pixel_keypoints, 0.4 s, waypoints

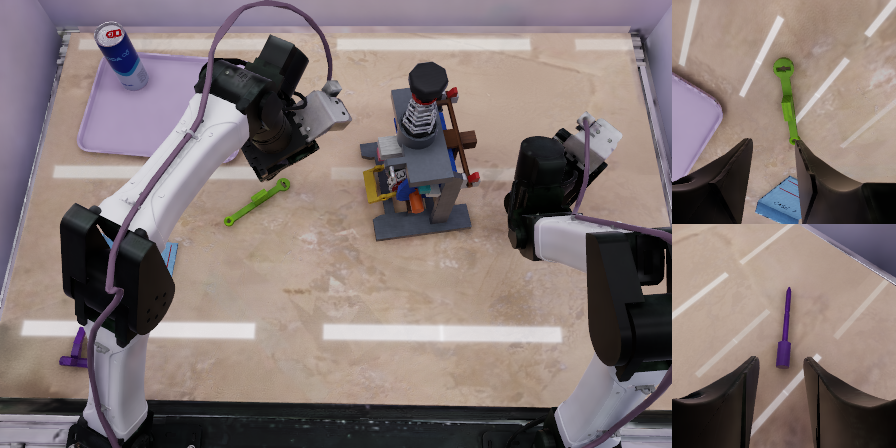R 392 -98 950, 70 -49 52, 68 68 -27, 36. L -108 -96 898, 13 14 98, 48 86 -19, 33. Camera 907, -2 -37 -93

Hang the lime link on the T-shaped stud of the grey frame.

R697463500722397499747428501 L411385554431457538411419545
